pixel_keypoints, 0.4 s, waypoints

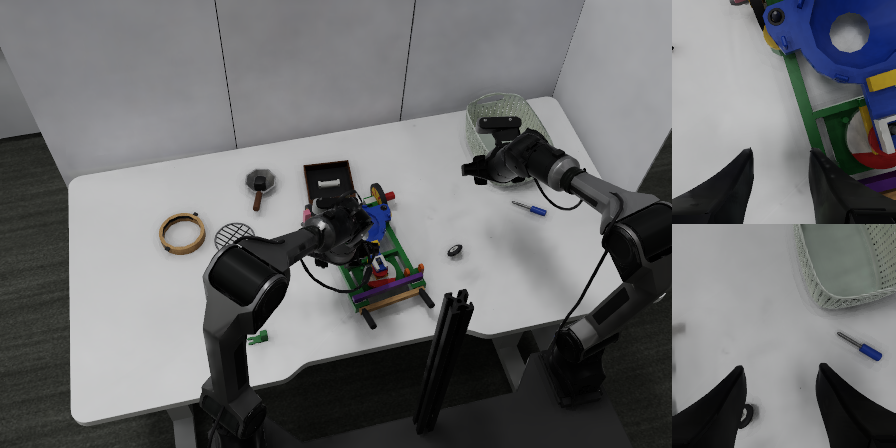R 303 -100 1357, -4 8 100, 100 -6 4, 46. L -3 70 1322, -11 35 93, 99 -1 12, 35. Camera 1231, 0 -58 -81

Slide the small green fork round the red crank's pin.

R671408500636425500672422500 L481551484492578486460582485
